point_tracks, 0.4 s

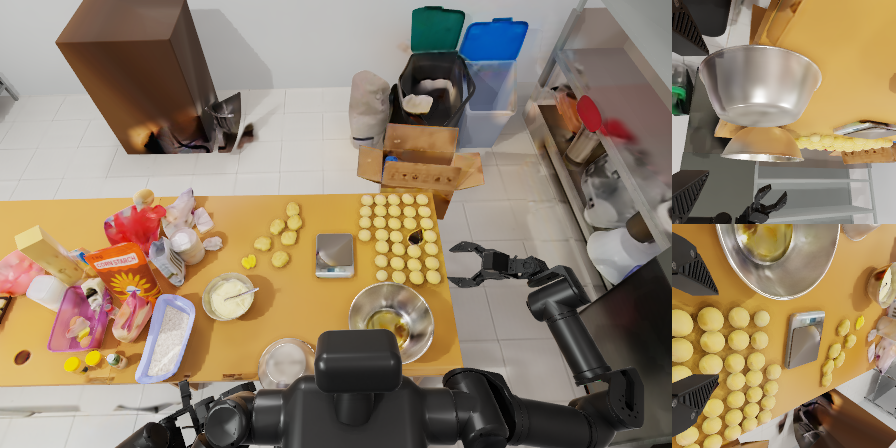R 357 126 1205, -64 8 77, 13 -97 21, 80. L -228 484 1127, 84 -21 49, 26 -65 -72, 106. Camera 1290, -2 -55 -83
0: (486.7, 264.6, 1.113)
1: (449.5, 280.7, 1.194)
2: (451.8, 248.7, 1.216)
10: (216.7, 408.7, 1.068)
11: (260.3, 382.6, 1.082)
12: (255.4, 397.4, 1.172)

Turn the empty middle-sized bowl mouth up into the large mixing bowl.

0: (486.7, 264.7, 1.113)
1: (449.5, 280.6, 1.194)
2: (451.8, 249.1, 1.215)
10: (219.5, 410.1, 1.068)
11: (263.0, 383.9, 1.081)
12: (258.0, 398.6, 1.172)
